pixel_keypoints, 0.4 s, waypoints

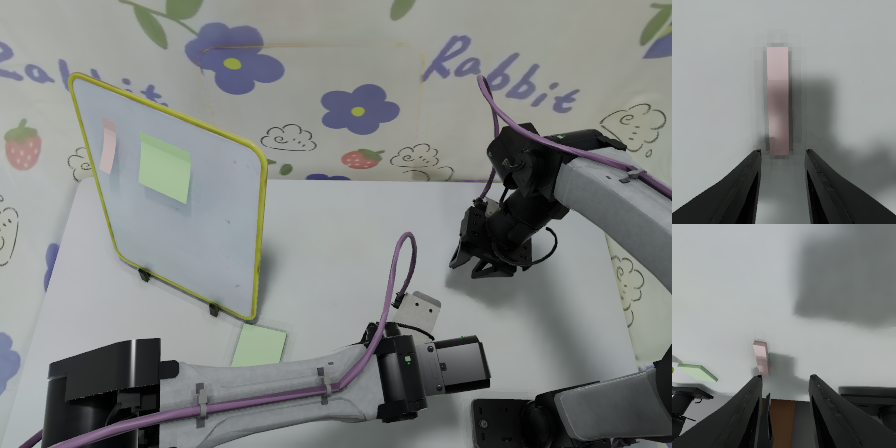R 205 68 634, -31 59 75, 90 44 3, 33. L 90 194 622, 14 13 98, 90 40 -18, 31. Camera 710, -1 -38 -93

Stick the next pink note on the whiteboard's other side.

R677498501612552501645576501 L555713506569702506537677505
